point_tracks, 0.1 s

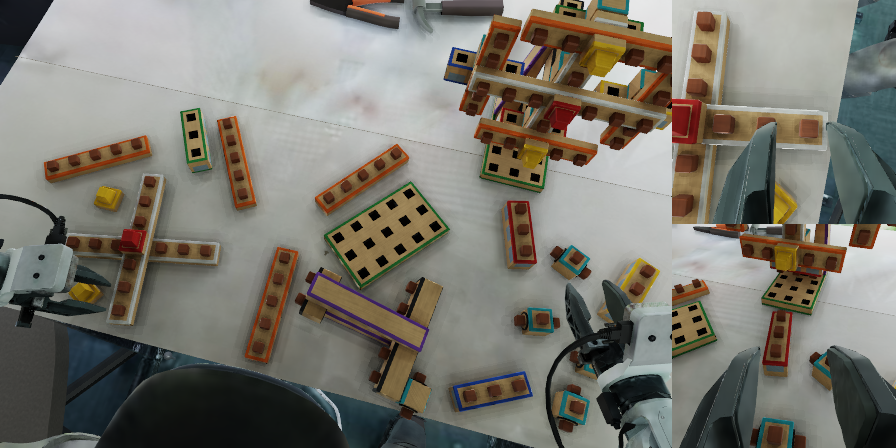R 287 76 558, -7 -75 65, 100 -6 3, 39. L -296 90 618, 65 31 69, -3 93 -38, 27. Camera 687, 0 -38 -92
0: (640.6, 395.4, 0.479)
1: (564.9, 292.8, 0.557)
2: (616.4, 289.4, 0.559)
10: (-10.1, 273.0, 0.535)
11: (94.9, 314.6, 0.609)
12: (103.0, 277.4, 0.627)

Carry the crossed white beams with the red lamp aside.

0: (640.8, 395.2, 0.479)
1: (565.3, 292.5, 0.556)
2: (616.7, 289.2, 0.558)
10: (-20.8, 275.7, 0.534)
11: (85.1, 317.8, 0.608)
12: (93.8, 281.1, 0.626)
